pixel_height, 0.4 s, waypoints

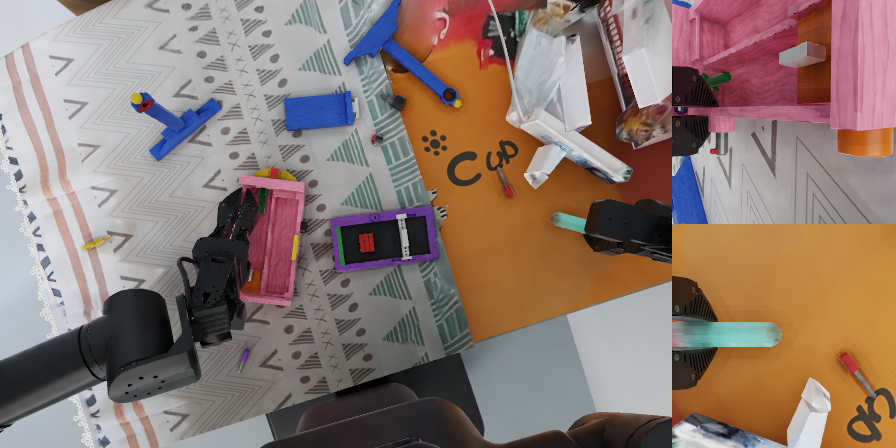R 459 761 -13, 0 100 0, 26 0 97, 23. L -154 769 40, 9 70 71, -99 0 12, 7. Camera 808, 1 100 -1, 100 -1 0

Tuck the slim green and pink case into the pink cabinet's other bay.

R596229047500500500477 L244199038499500500516
